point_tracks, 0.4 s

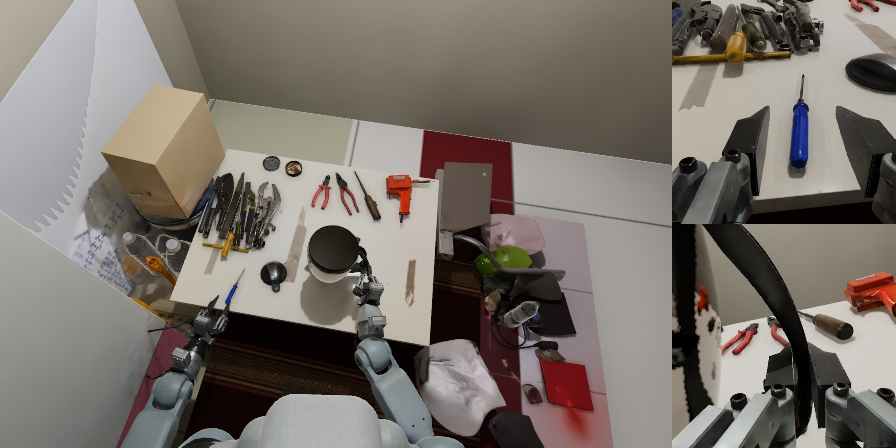R 94 117 1265, -4 -87 50, 97 8 21, 8. L -357 241 1246, 27 -70 65, 96 25 -13, 41. Camera 1269, 1 -47 -88
0: (368.1, 296.2, 1.206)
1: (360.9, 260.2, 1.262)
2: (369.4, 260.7, 1.268)
10: (204.7, 333.9, 1.167)
11: (232.2, 303.0, 1.242)
12: (214.4, 297.6, 1.250)

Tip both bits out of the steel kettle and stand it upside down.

0: (353.3, 309.0, 1.203)
1: (348.6, 271.9, 1.257)
2: (354.8, 272.0, 1.260)
10: (204.5, 333.7, 1.166)
11: (232.0, 302.6, 1.241)
12: (214.4, 297.3, 1.249)
